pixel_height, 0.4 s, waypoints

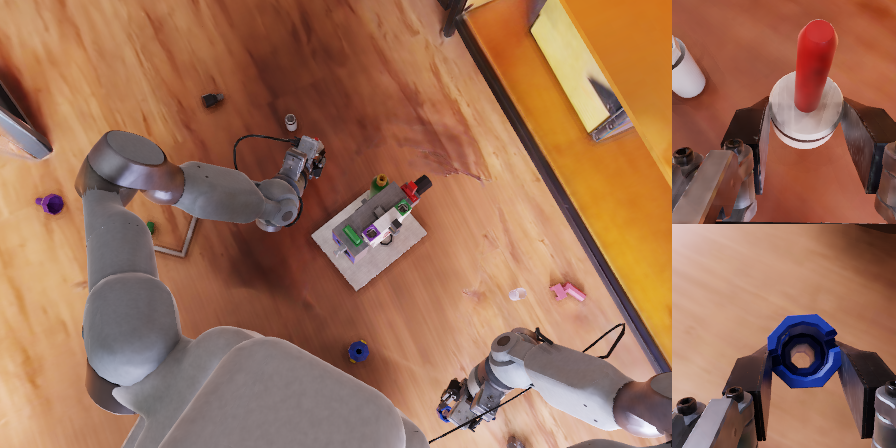R 246 1328 -143, -29 87 -40, -82 -1 58, 34. L -49 1352 488, 26 71 66, 92 2 -38, 35. Camera 1427, 0 98 21, 100 0 0

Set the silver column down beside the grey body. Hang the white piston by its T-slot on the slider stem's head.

R451366096499556501466 L304161124509555505465
